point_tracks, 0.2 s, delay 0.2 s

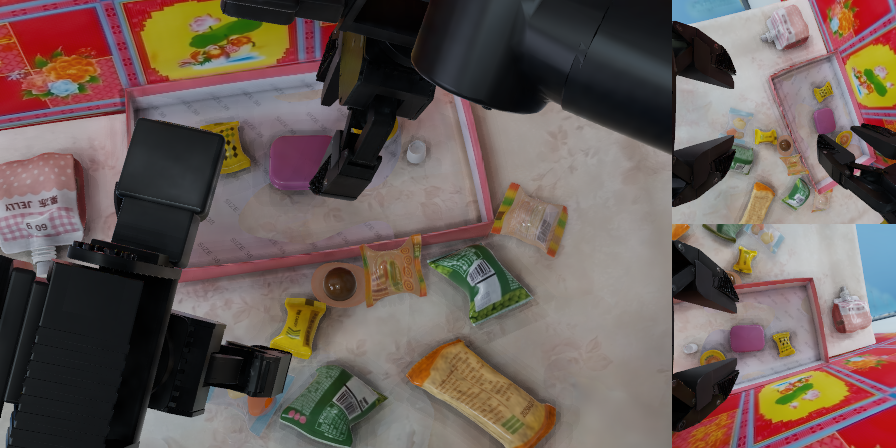R -10 -68 825, -34 36 87, 5 -92 40, 63. L -97 85 727, 9 9 99, 97 23 -11, 66. Camera 790, 0 -41 -91
0: (380.5, 64.5, 0.721)
1: (320.8, 185.9, 0.809)
2: (326.9, 93.5, 0.841)
10: (151.3, 351.4, 0.608)
11: (255.6, 361.3, 0.723)
12: (138.3, 331.1, 0.732)

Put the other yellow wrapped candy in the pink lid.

0: (522.6, 140.3, 0.669)
1: (412.5, 235.3, 0.759)
2: (442.8, 137.7, 0.789)
10: (211.1, 317.7, 0.628)
11: (291.6, 340.0, 0.742)
12: (195.8, 315.7, 0.750)
